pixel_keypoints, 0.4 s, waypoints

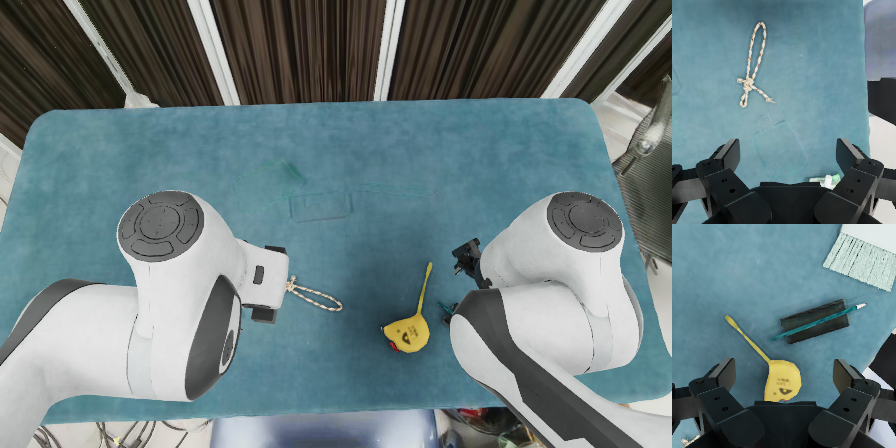R 234 116 711, -1 37 93, 48 82 -32, 85. L -147 118 655, -1 36 93, -12 93 -36, 85. Camera 878, 0 -36 -93

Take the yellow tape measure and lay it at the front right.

done
